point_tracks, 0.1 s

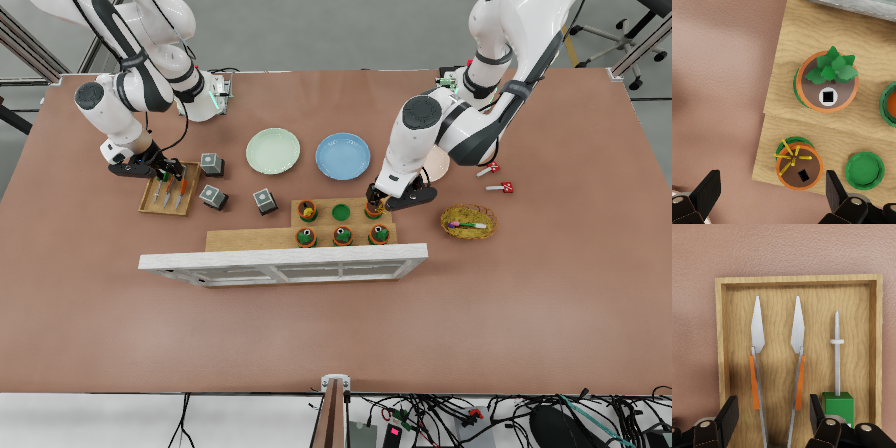R -571 -162 991, 1 41 91, -100 -8 5, 62. L 158 -70 842, 0 38 93, -97 24 -9, 87. Camera 935, -2 -33 -94
0: (149.5, 155.3, 0.882)
1: (182.1, 177.9, 0.989)
2: (159.0, 176.2, 0.993)
10: (397.9, 178.5, 0.731)
11: (372.4, 204.3, 0.837)
12: (407.2, 195.7, 0.847)

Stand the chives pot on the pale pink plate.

10: (387.8, 181.3, 0.754)
11: (366.0, 207.7, 0.860)
12: (397.3, 193.1, 0.874)
